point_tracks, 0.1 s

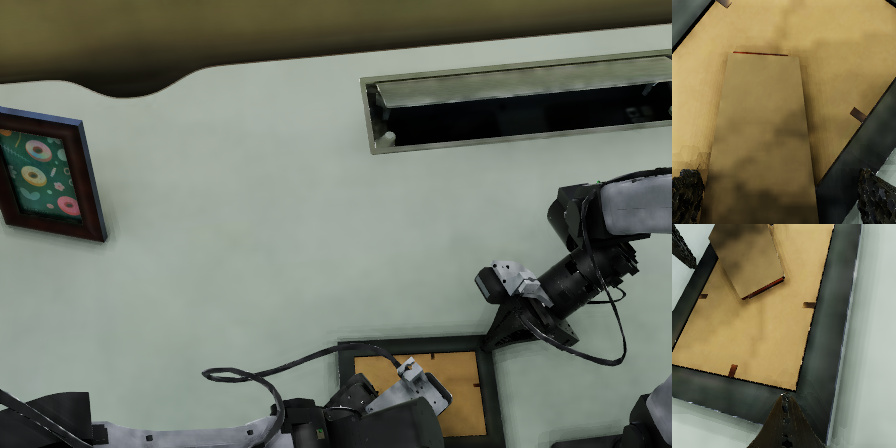R 192 149 847, -70 64 33, -28 -67 69, 0. L 65 237 804, 38 9 92, 64 70 -33, 76. Camera 855, 0 -43 -90
0: (568.8, 285.2, 0.808)
1: (494.1, 350.0, 0.840)
2: (487.0, 337.3, 0.854)
10: (355.7, 446.1, 0.693)
11: (419.2, 458.2, 0.788)
12: (364.9, 393.3, 0.820)

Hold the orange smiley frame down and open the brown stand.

0: (565.4, 282.6, 0.814)
1: (490.5, 345.1, 0.851)
2: (483.7, 332.2, 0.864)
10: (350.3, 445.5, 0.700)
11: (413.0, 456.8, 0.796)
12: (360.0, 393.0, 0.827)
